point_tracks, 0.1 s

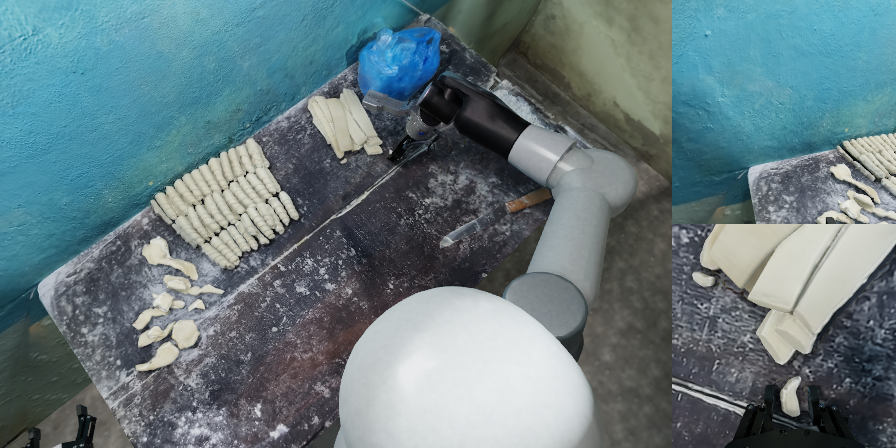R 159 -194 1149, -25 23 94, 48 -82 33, 33. L -453 329 700, -43 -70 58, 89 -42 16, 69. Camera 1021, 0 -37 -93
0: (414.0, 132.2, 1.036)
1: (391.0, 159.1, 1.141)
2: (399.5, 144.1, 1.158)
10: (63.1, 504.0, 0.631)
11: (85.7, 411.9, 0.707)
12: (30.9, 438.8, 0.693)

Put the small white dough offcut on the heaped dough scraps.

0: (413.4, 133.5, 1.042)
1: (390.8, 159.9, 1.147)
2: (398.9, 145.7, 1.163)
